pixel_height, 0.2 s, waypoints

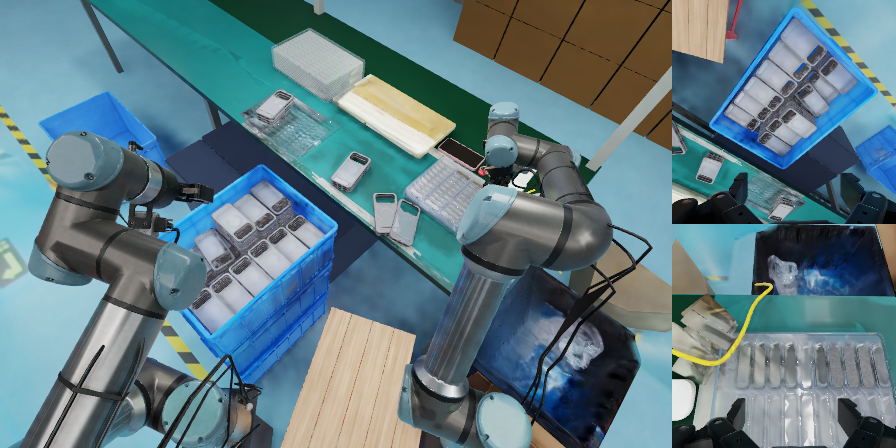R 546 946 725, 24 94 -25, -71 -1 -71, 87. L -293 618 465, 4 88 48, -100 1 6, 88. Camera 1039, 2 84 55, 100 -3 0

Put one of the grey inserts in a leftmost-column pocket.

R508214069500500500500 L186198421
